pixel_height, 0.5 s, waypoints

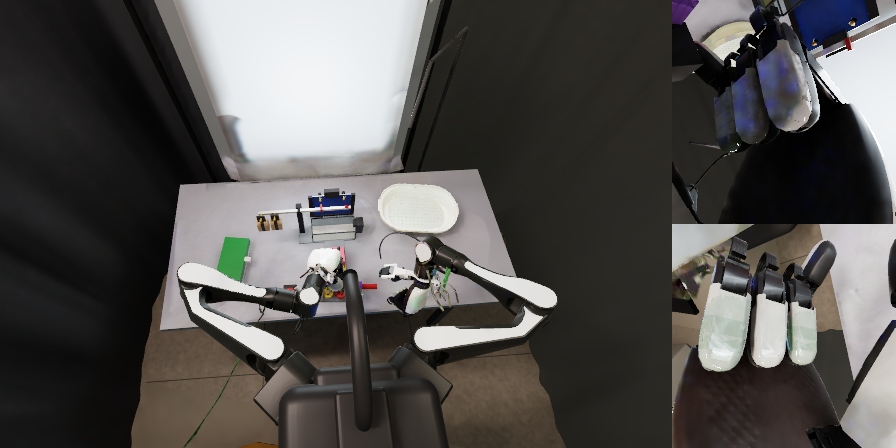R 201 1095 388, -17 86 48, 0 -49 87, 36, tips 32 100 74, 37 42 79, 25 72 2, 41 69 -11, 56 66 -23. L 24 1045 404, 76 65 0, -1 2 100, 18, tips 29 -95 72, 31 -54 78, 11 -76 7, 25 -76 -5, 40 -76 -18. Camera 1219, 1 87 50, 100 -1 0

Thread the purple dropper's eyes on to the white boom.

R395288124500500500506t500499500i500500500r500500500 L341275194501499498482t500499500i500500500
